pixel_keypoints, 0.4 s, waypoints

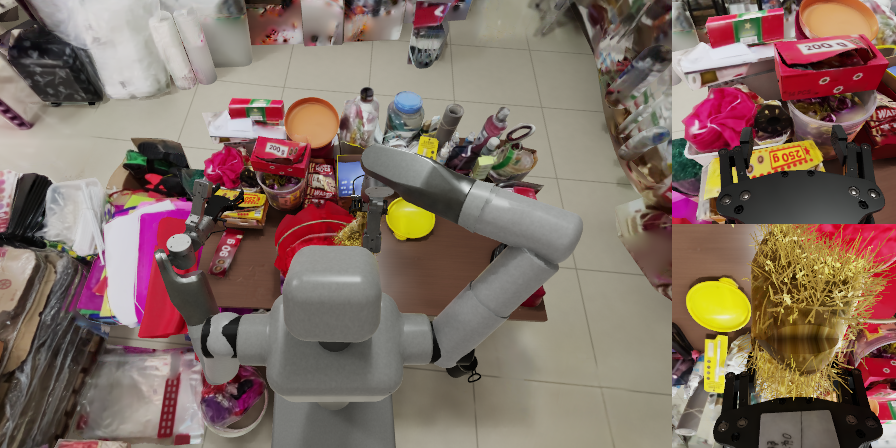R 84 -30 1007, -1 29 96, -100 -3 0, 58. L -323 -99 1153, 28 -68 67, 96 27 -13, 70. Camera 1239, 1 -47 -88

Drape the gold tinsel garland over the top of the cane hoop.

R514457502519485500505485500
